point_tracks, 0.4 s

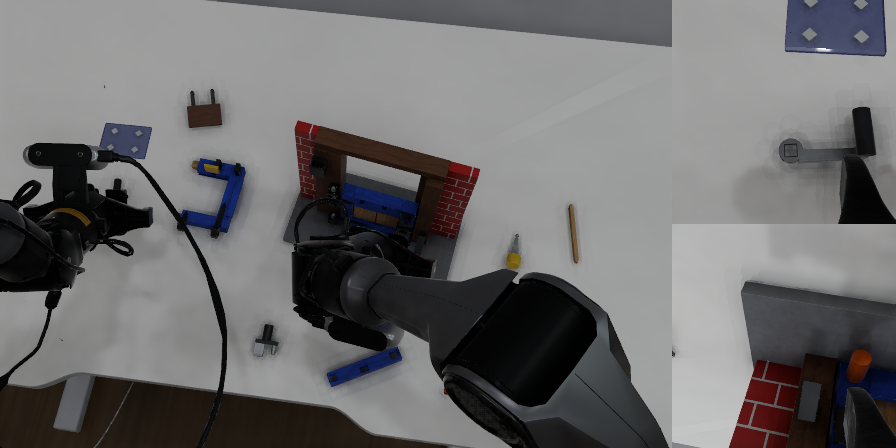R 64 31 884, 35 -9 93, -92 -19 33, 19. L -287 -32 917, 1 -30 95, 100 2 0, 28. Camera 886, 0 -40 -92
0: (356.5, 263.4, 0.772)
1: (404.1, 253.0, 0.878)
2: (373.4, 246.5, 0.890)
10: (73.7, 227.6, 0.802)
11: (126.9, 199.0, 0.916)
12: (88.4, 198.1, 0.917)

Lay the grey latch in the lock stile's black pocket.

0: (356.5, 263.6, 0.772)
1: (404.2, 253.1, 0.878)
2: (373.3, 246.6, 0.891)
10: (75.3, 226.0, 0.809)
11: (126.9, 198.8, 0.924)
12: (88.2, 198.7, 0.924)
